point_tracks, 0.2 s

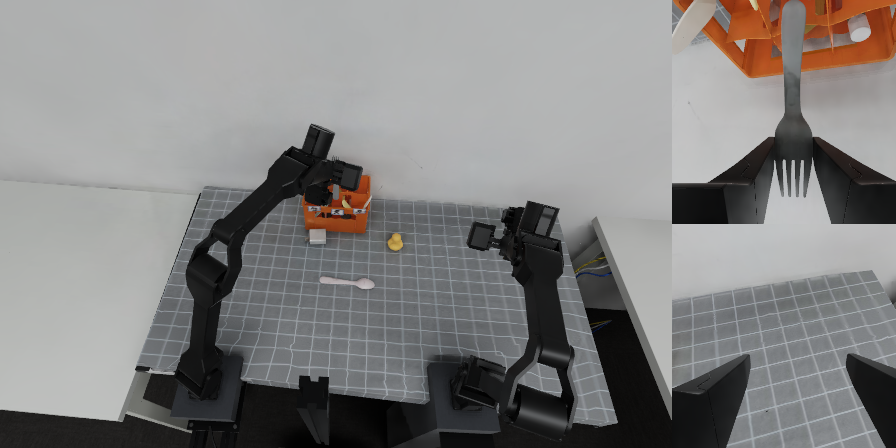R 410 36 881, 21 -14 97, 95 24 -18, 66. L -4 -149 961, 34 -20 92, -92 -30 27, 22. Camera 959, 2 -57 -82
0: (518.0, 248.9, 0.765)
1: (486.5, 234.4, 0.889)
2: (523.0, 243.2, 0.874)
10: (316.7, 170.6, 0.851)
11: (327.1, 165.6, 0.967)
12: (341.7, 169.6, 0.955)

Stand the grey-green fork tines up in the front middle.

10: (317.6, 182.2, 0.891)
11: (328.4, 177.5, 1.007)
12: (340.1, 181.0, 0.998)
